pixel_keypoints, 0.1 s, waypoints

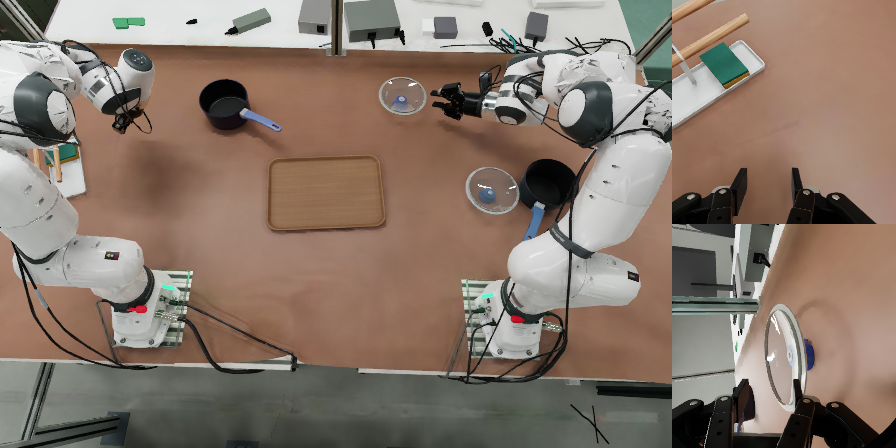R 340 -430 1311, -78 -31 54, 31 56 77, 46. L -687 -322 1247, -55 26 80, 29 -83 47, 45. Camera 1153, 1 -38 -93

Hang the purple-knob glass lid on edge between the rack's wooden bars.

R632324504597306507599325501 L296326500298341502285366498
